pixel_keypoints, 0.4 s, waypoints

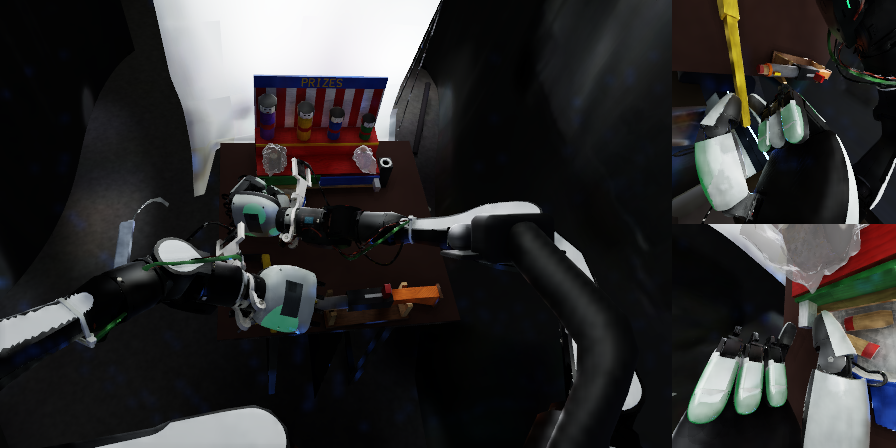R -165 -65 932, -21 6 98, 97 -9 21, 29, tips 45 99 69, 47 46 72, 21 76 6, 35 73 -11, 48 72 -25. L -105 149 733, -20 66 72, 97 5 22, 9, tips 31 -88 70, 31 -52 72, 20 -73 13, 36 -71 1, 49 -73 -16. Camera 800, 13 -54 -83

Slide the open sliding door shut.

R421443497406456496432453498t500500500i500500500l500500500 L445571500443634499431634501t500500500i500500500
